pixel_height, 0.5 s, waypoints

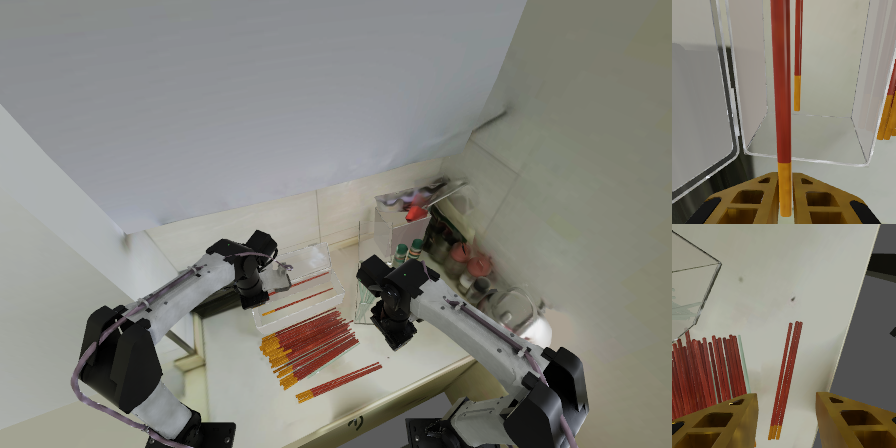R 120 675 252, 0 100 -1, 51 -1 -86, 29. L -229 713 369, -7 99 13, 39 15 -91, 5. Camera 840, -1 74 67, 100 1 0

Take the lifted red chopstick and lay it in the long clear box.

R389334165500500500501 L267303079500500499495
